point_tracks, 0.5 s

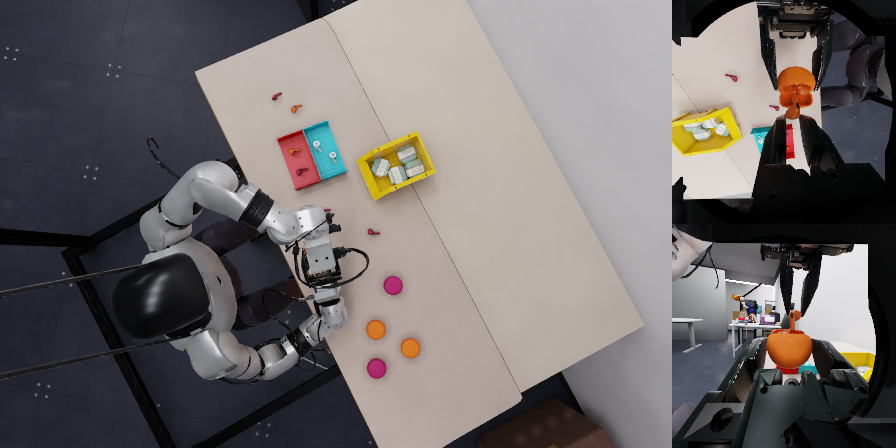R -46 58 923, -25 -95 -18, 97 -25 -2, 49. L -47 19 883, -1 15 99, -97 25 -5, 15. Camera 1077, 0 -8 -100
0: (329.5, 298.3, 0.944)
1: (301.1, 253.4, 0.923)
2: (330.6, 245.7, 0.922)
10: (311.8, 224.3, 0.765)
11: (306.5, 234.6, 0.882)
12: (322.3, 230.6, 0.884)

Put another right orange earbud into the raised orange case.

0: (329.4, 298.4, 0.944)
1: (310.3, 251.1, 0.923)
2: (321.4, 248.2, 0.923)
10: (314.9, 228.7, 0.770)
11: (311.2, 237.2, 0.888)
12: (324.2, 233.8, 0.889)
